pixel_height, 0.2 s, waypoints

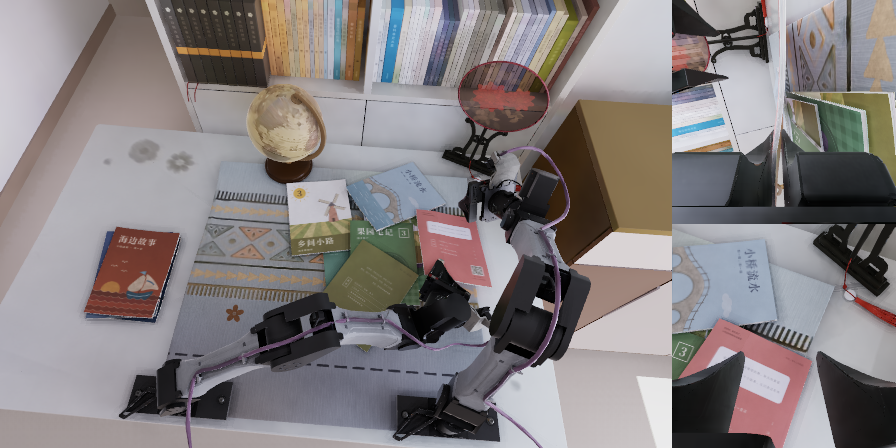R 357 841 559, -29 51 81, 95 3 32, 70. L 267 898 406, 50 30 81, -17 95 -25, 4. Camera 966, 2 87 50, 100 -2 0

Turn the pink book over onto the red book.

R476194144504499499501 L444264098502499494496
